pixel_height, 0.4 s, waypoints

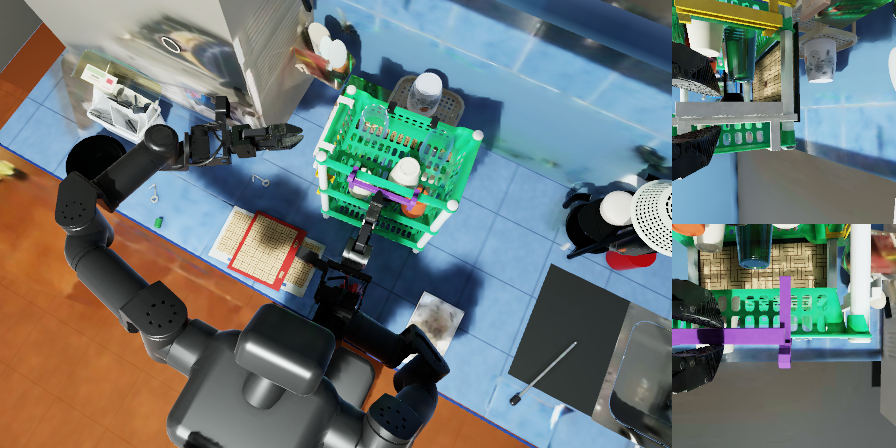R 101 959 334, 37 -5 93, -2 -100 -5, 18. L -89 1018 517, 99 -1 13, 0 -100 -2, 33. Camera 1435, 0 96 27, 100 0 0

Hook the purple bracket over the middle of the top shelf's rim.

R380197472500499500514 L300135417500500500501
